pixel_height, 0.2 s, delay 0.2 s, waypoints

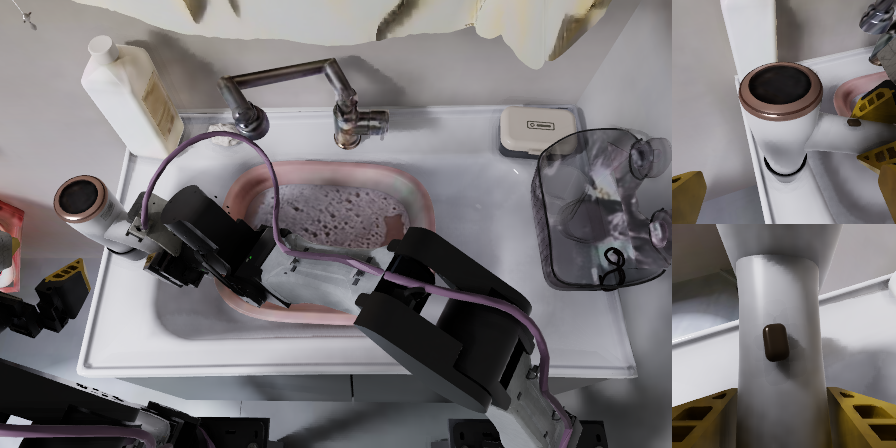R -276 667 275, -78 54 31, 36 -1 93, 45. L -388 573 221, 29 40 87, 95 -1 -31, 94. Camera 760, -3 91 41, 100 4 0

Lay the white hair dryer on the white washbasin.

R164244093499501499456 L038245188501500500501
